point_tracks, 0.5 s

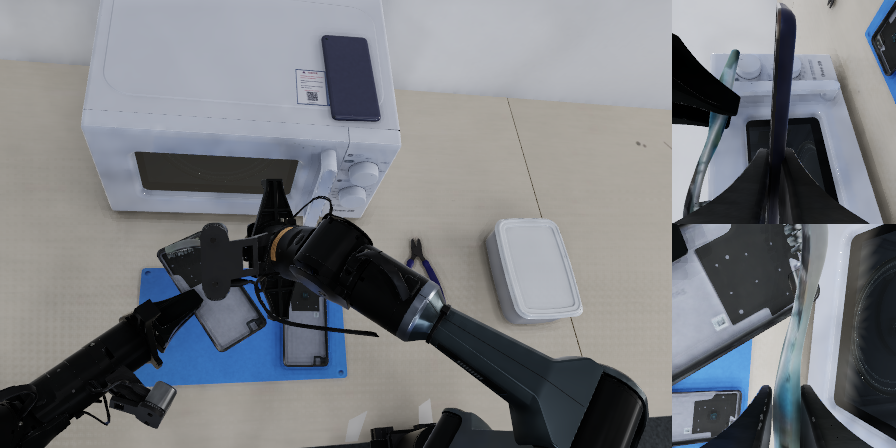R -104 30 684, -45 0 89, -4 -100 -2, 14. L -182 100 670, 65 -48 59, -35 49 80, 6. Camera 867, 21 -42 -88
0: (290.1, 251.3, 0.577)
1: (255.8, 260.3, 0.685)
2: (254.7, 234.1, 0.684)
10: (104.9, 363.6, 0.599)
11: (189.8, 306.8, 0.680)
12: (192.6, 299.2, 0.659)

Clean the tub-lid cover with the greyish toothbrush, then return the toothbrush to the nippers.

0: (297.8, 248.8, 0.579)
1: (261.9, 254.0, 0.686)
2: (261.4, 238.5, 0.686)
10: (108.2, 360.3, 0.604)
11: (193.7, 306.1, 0.684)
12: (196.3, 300.3, 0.668)
